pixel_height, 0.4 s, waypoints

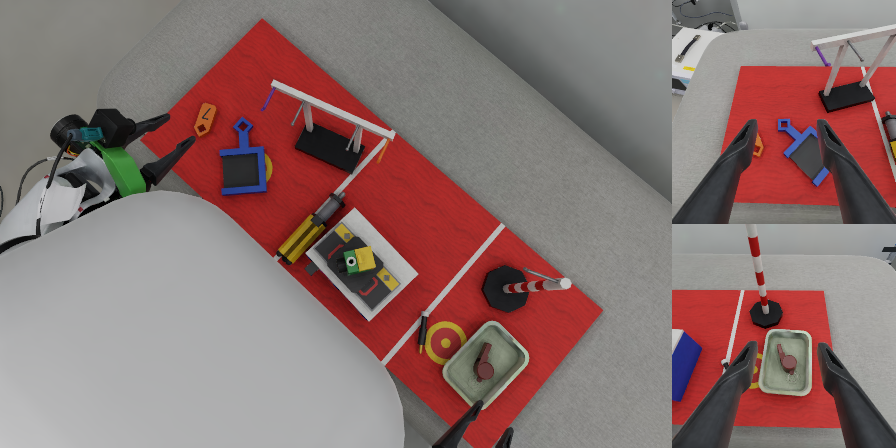R 176 605 -133, 61 42 68, 74 0 -67, 41. L -199 605 210, 61 42 67, 74 0 -67, 41. Camera 795, 0 99 15, 100 0 0

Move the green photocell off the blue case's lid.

R493425190500500500500 L183111247536515467500
